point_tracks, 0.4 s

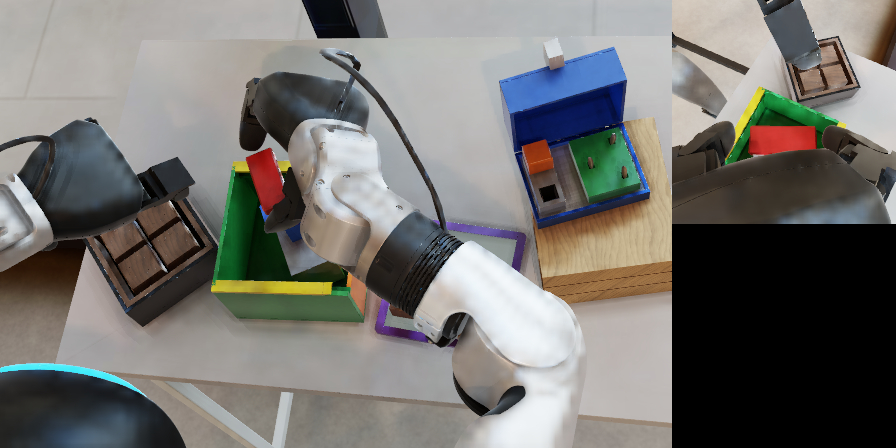R -63 -39 818, -46 56 69, -32 -83 47, 72, tips -23 42 131, -27 123 125, -51 43 53. L -185 -5 838, 4 26 96, 93 -36 6, 98, tips 23 19 125, 25 129 125, 47 33 51. Camera 854, -23 -41 -88
0: (324.6, 81.4, 0.735)
1: (275.8, 222.8, 0.796)
2: (244.6, 134.0, 0.839)
3: (-0.023, 0.042, 0.131)
4: (-0.027, 0.123, 0.125)
5: (-0.051, 0.043, 0.053)
10: (78.3, 173.8, 0.722)
11: (184.5, 193.3, 0.841)
12: (53.6, 242.7, 0.834)
13: (0.023, 0.019, 0.125)
14: (0.025, 0.129, 0.125)
15: (0.047, 0.033, 0.051)

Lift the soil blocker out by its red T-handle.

0: (325.9, 84.0, 0.738)
1: (278.8, 228.7, 0.797)
2: (245.6, 133.7, 0.843)
3: (-0.023, 0.043, 0.131)
